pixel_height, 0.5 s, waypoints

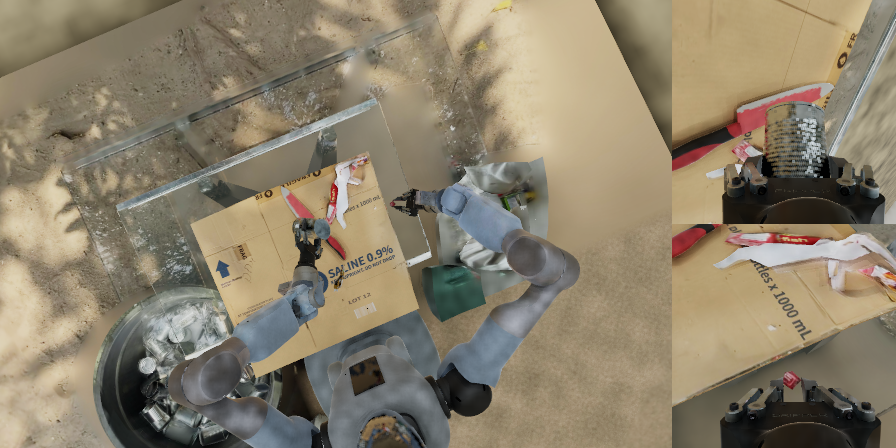R 207 1383 144, -50 86 6, 11 -1 99, 20. L -86 1275 55, 3 66 75, -55 -61 56, 70. Camera 1380, 0 100 5, 100 0 0

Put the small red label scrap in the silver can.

R395204011499500499480 L311227105500500500479
